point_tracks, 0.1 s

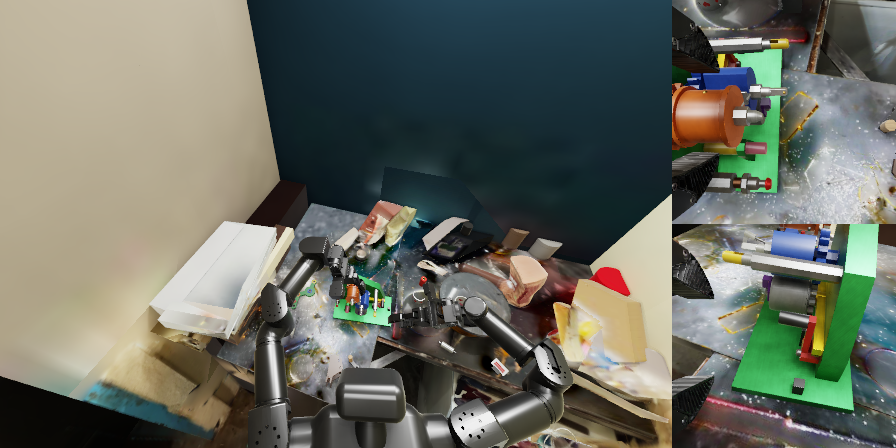R 250 419 1127, -68 39 62, 73 43 53, 69. L 72 293 1131, 29 70 66, -94 9 32, 72. Camera 1192, 0 -70 -71
0: (419.5, 317.7, 1.053)
1: (388.3, 319.9, 1.103)
2: (401.0, 324.9, 1.150)
10: (345.4, 276.7, 1.052)
11: (342.6, 292.6, 1.146)
12: (363.3, 292.5, 1.117)

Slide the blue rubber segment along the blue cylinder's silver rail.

0: (419.6, 317.7, 1.052)
1: (388.2, 319.9, 1.103)
2: (401.1, 324.9, 1.150)
10: (346.6, 274.8, 1.016)
11: (343.7, 291.3, 1.109)
12: (364.5, 291.1, 1.081)
